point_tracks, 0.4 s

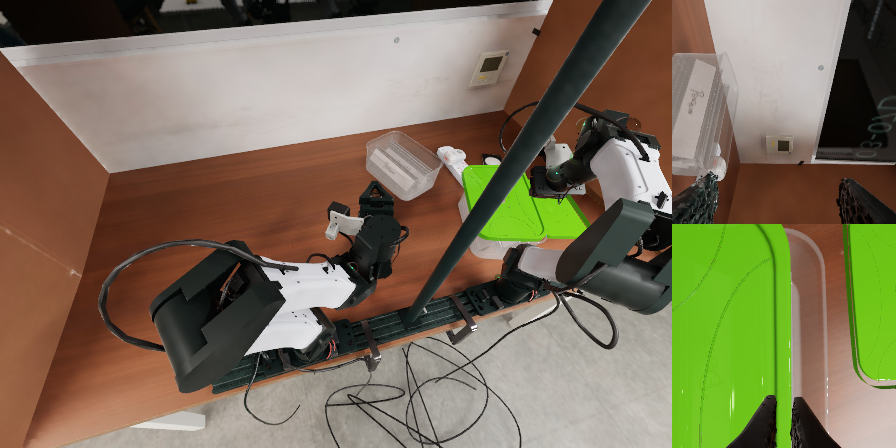R 504 -82 697, 10 18 98, 99 3 -11, 8. L 84 -63 618, 6 -78 63, -1 -63 -78, 55. Camera 667, 0 -61 -79
0: (569.8, 174.8, 0.580)
1: (529.4, 191.6, 0.699)
2: (541.2, 191.8, 0.696)
10: (375.2, 239.4, 0.542)
11: (375.1, 183.5, 0.589)
12: (372.0, 207.4, 0.647)

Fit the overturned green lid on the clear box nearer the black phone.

0: (569.4, 178.7, 0.592)
1: (534.1, 194.2, 0.710)
2: (542.7, 194.0, 0.707)
10: (375.1, 239.3, 0.543)
11: (375.1, 183.4, 0.589)
12: (371.9, 207.4, 0.648)
